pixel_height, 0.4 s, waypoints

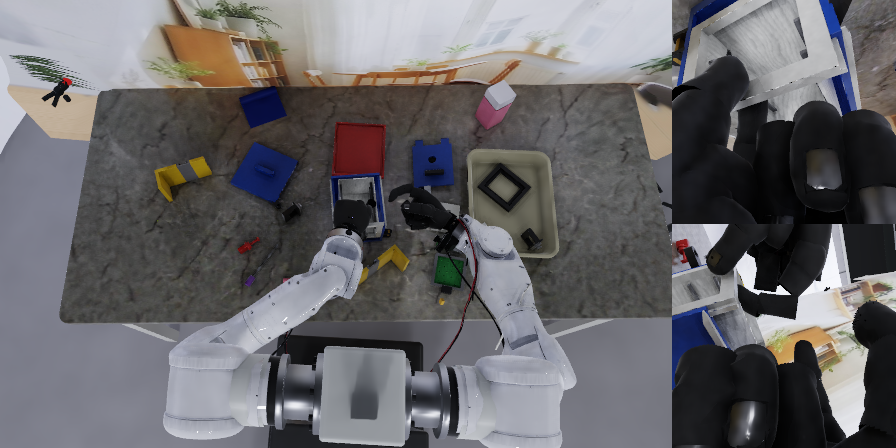R 143 1098 442, -76 -64 -1, 51 -59 -63, 40, tips -18 -117 215, -6 -162 204, -25 -123 111, 3 -113 108, 6 -116 93. L 63 1157 412, 51 86 4, -7 -1 100, 6, tips 26 147 191, 31 155 179, -4 137 98, 19 125 96, 23 129 78. Camera 1277, 0 94 34, 100 0 0

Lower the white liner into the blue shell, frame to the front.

R399205179500500500499t500500500 L364227107500500500494t499500500i500500500
